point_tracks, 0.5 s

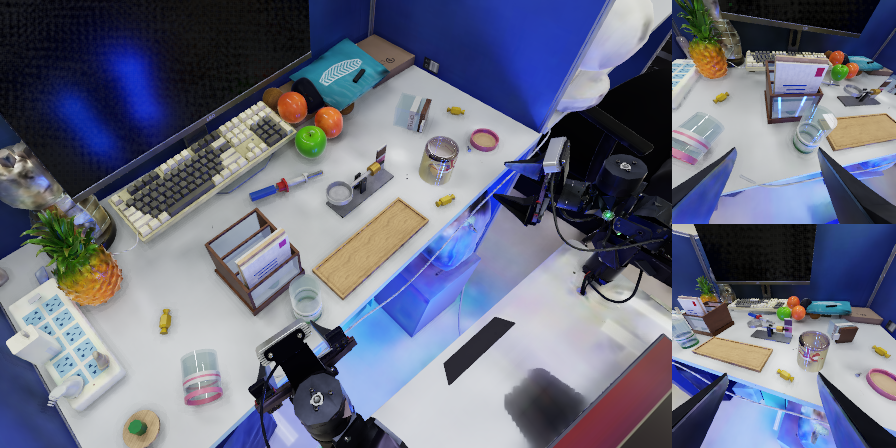R 330 -87 811, -88 -29 37, 46 -72 52, 88. L -76 188 665, -47 -45 76, 83 -53 20, 88. Camera 766, 0 -56 -83
0: (571.6, 195.6, 0.766)
1: (497.5, 198.6, 0.783)
2: (510.9, 161.9, 0.839)
10: (321.6, 398.6, 0.573)
11: (316.9, 321.9, 0.676)
12: (259.8, 360.9, 0.654)

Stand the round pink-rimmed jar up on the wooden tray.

10: (270.8, 427.5, 0.531)
11: (290.4, 352.4, 0.647)
12: (222.9, 379.9, 0.626)
